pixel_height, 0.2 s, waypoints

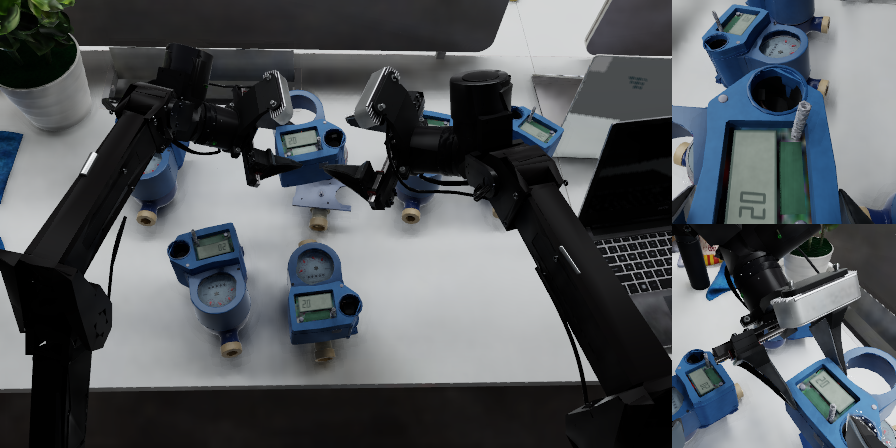R 33 568 439, -86 38 33, 36 0 93, 81. L -41 675 520, 82 54 19, 20 4 -98, 69. Camera 871, 4 87 50, 100 -4 0

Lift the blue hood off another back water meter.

R347160289503476503501 L273164216499510502479
